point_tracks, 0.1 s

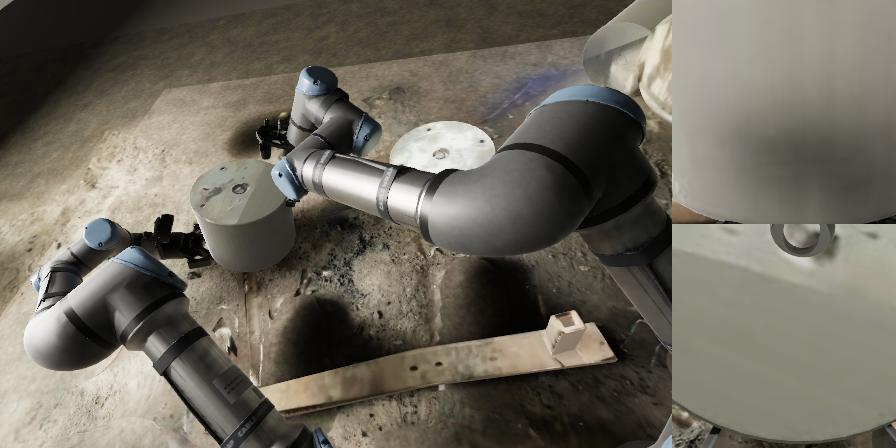R -115 -76 979, -26 64 72, -8 -76 64, 88. L -306 58 1105, 99 -1 14, 10 76 -64, 56. Camera 848, -24 -60 -76
0: (299.0, 156.2, 0.892)
1: (289.6, 209.1, 0.944)
2: (289.5, 178.2, 1.014)
10: (181.5, 245.6, 1.087)
11: (225.3, 255.9, 1.080)
12: (227.4, 234.2, 1.129)

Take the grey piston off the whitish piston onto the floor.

0: (298.0, 159.2, 0.897)
1: (288.4, 211.7, 0.949)
2: (288.2, 180.7, 1.018)
10: (183.3, 247.9, 1.094)
11: (226.7, 258.3, 1.086)
12: (228.9, 236.7, 1.135)
